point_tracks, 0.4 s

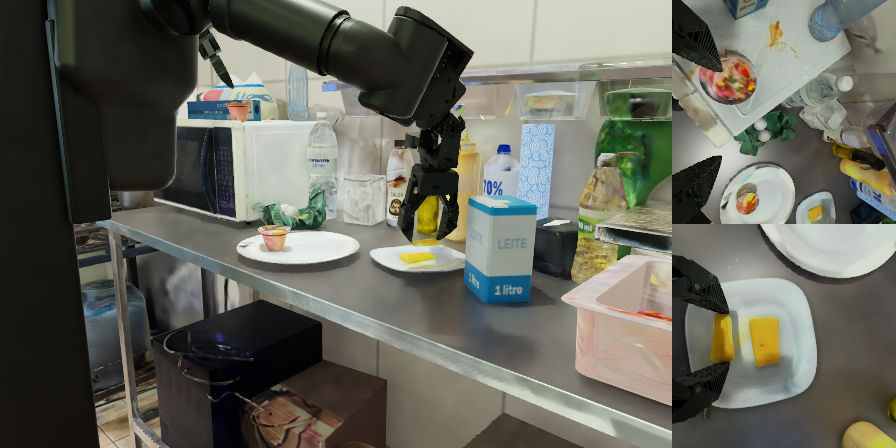R 186 37 1047, -6 89 44, 97 -5 22, 60. L -281 -360 1389, 47 84 27, 17 21 -96, 95. Camera 327, 0 -98 -22
0: (432.6, 188.4, 0.994)
1: (406.5, 242.5, 1.038)
2: (442.3, 240.4, 1.056)
10: (212.1, 54.1, 1.357)
11: (234.6, 93.6, 1.334)
12: (235.5, 95.2, 1.445)

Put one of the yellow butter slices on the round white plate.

0: (432.6, 188.2, 0.994)
1: (406.9, 242.3, 1.038)
2: (441.9, 240.2, 1.056)
10: (209.8, 52.3, 1.384)
11: (231.5, 90.7, 1.358)
12: (234.3, 92.3, 1.469)
